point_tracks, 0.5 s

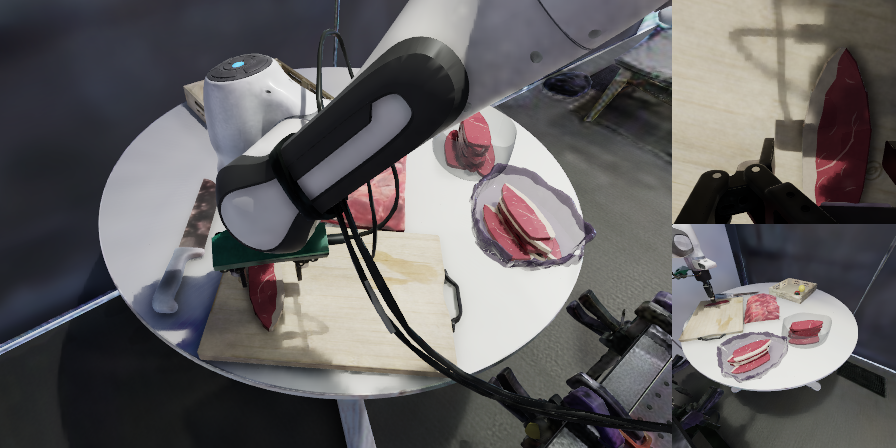R -99 85 682, 0 71 70, -99 12 -12, 80. Camera 606, 3 -70 -71
0: (263.7, 223.9, 0.597)
1: (304.3, 274.9, 0.688)
2: (239.9, 283.3, 0.675)

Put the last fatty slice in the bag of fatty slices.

0: (261.1, 234.2, 0.618)
1: (298.4, 281.5, 0.711)
2: (236.2, 290.2, 0.695)
